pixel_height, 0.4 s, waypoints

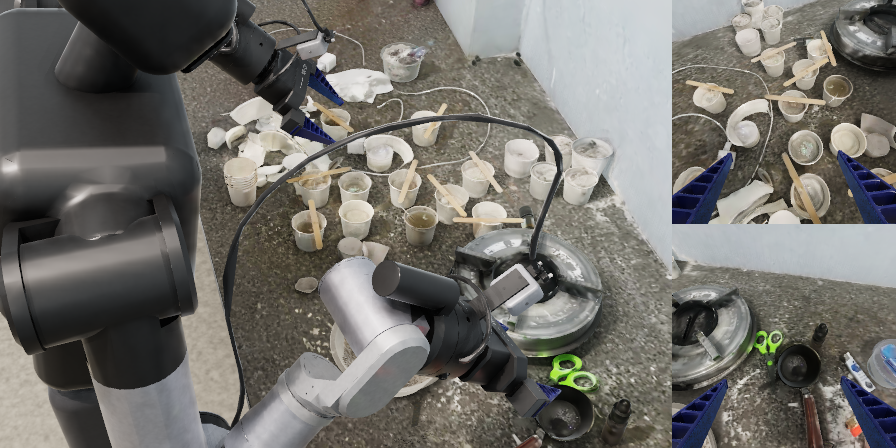R 231 816 609, 72 59 36, 45 0 -89, 103. L -3 824 1097, 78 62 -6, -12 5 -99, 101. Camera 979, 0 70 72, 100 0 0

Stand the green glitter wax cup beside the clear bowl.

R541377171499500500500 L343139126506527516488
